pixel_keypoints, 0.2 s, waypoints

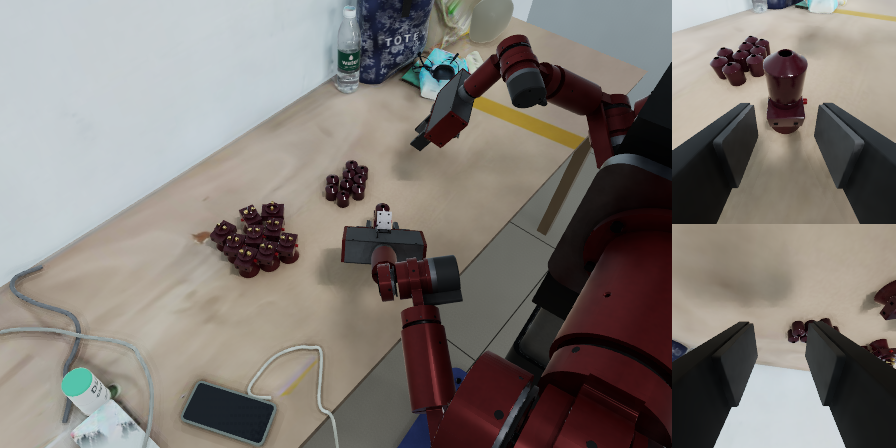R 186 -191 1139, -47 43 77, -30 74 -60, 36. L 93 11 1062, 6 -29 96, 100 6 -5, 43. Camera 895, 0 -63 -78

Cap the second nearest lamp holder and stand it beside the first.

R620320500587359498582381502 L539519459552499466523496466
